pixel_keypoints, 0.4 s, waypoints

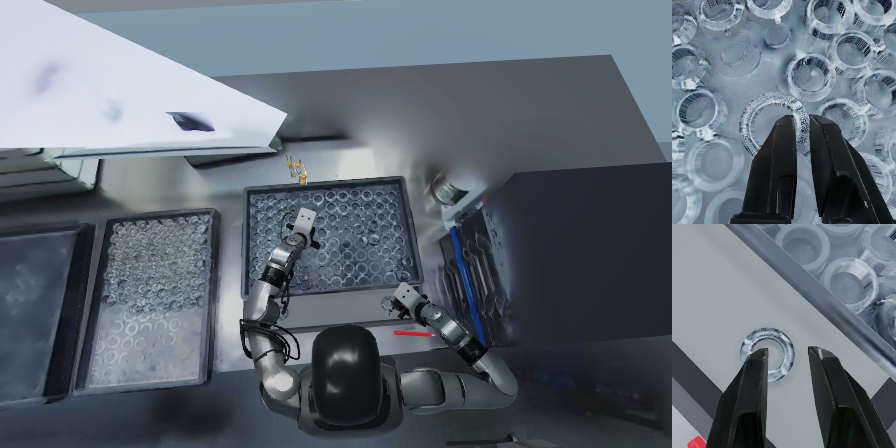R 180 223 978, -47 -10 88, 66 -70 28, 22. L -78 14 1037, 26 -32 91, 93 33 -15, 8. Camera 1053, 1 -37 -93

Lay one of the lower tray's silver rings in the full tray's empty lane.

R589632500555622499565602501 L462522497478503497472499495
